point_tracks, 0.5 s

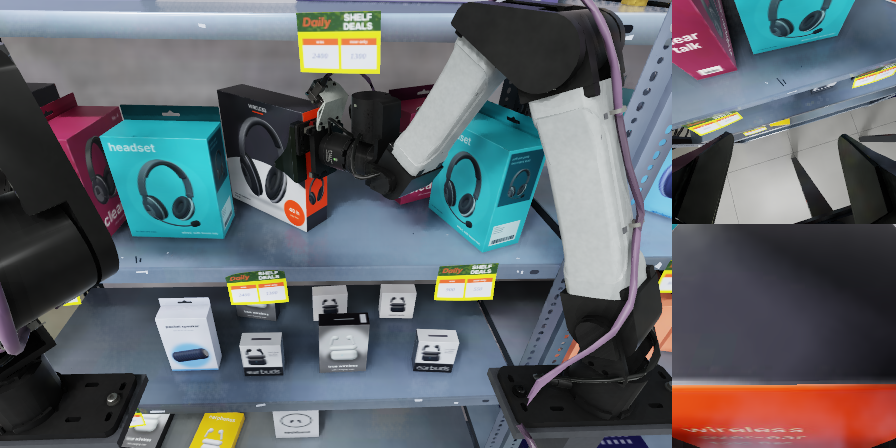R -79 -125 725, -77 -32 55, 63 -42 65, 62. L -362 -44 467, 23 -3 97, 96 16 -22, 86. Camera 424, 1 -84 -55
0: (344.2, 172.5, 0.659)
1: (277.0, 163.3, 0.698)
2: (308.5, 149.9, 0.751)
10: (-99.8, 178.6, 0.350)
11: (68.3, 193.4, 0.455)
12: (-2.1, 181.4, 0.478)

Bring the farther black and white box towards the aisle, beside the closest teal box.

0: (419.2, 178.4, 0.579)
1: (342.9, 164.1, 0.618)
2: (356.0, 155.1, 0.647)
10: (-99.6, 178.8, 0.350)
11: (68.8, 193.5, 0.455)
12: (-2.3, 181.5, 0.478)
